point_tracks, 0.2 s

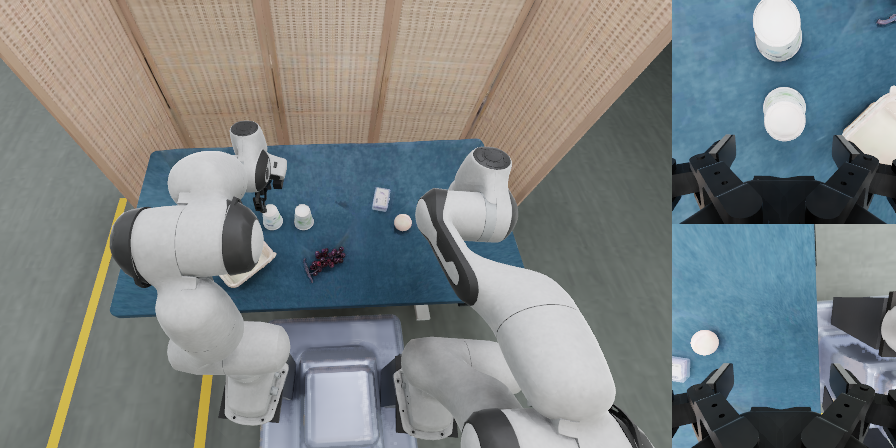R 288 34 941, -1 49 87, -4 87 -49, 85. L -234 -83 1164, -1 48 87, -8 87 -48, 85. Camera 1138, 2 -48 -88
0: (456.9, 213.7, 0.836)
1: (440.7, 219.6, 0.966)
2: (445.0, 254.3, 0.915)
10: (259.4, 177.4, 1.059)
11: (263.2, 212.5, 1.139)
12: (268.6, 186.2, 1.189)

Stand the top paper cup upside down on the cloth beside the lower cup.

10: (259.3, 177.3, 1.059)
11: (263.0, 212.4, 1.138)
12: (268.3, 186.0, 1.189)
